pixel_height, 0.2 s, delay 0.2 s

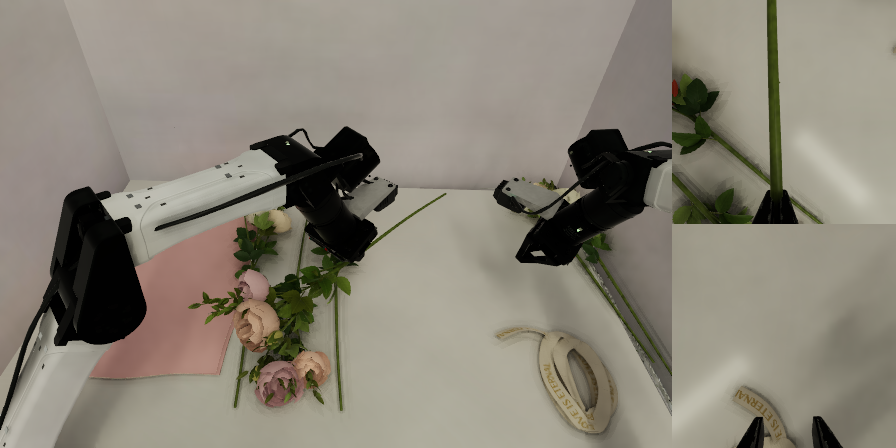R 332 525 527, -32 89 33, 65 -5 76, 30. L 44 522 514, 38 89 25, 68 -9 -73, 5. Camera 691, 1 66 75, 100 -1 0

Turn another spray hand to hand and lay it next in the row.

R565250152506531483501 L363256155482474488495
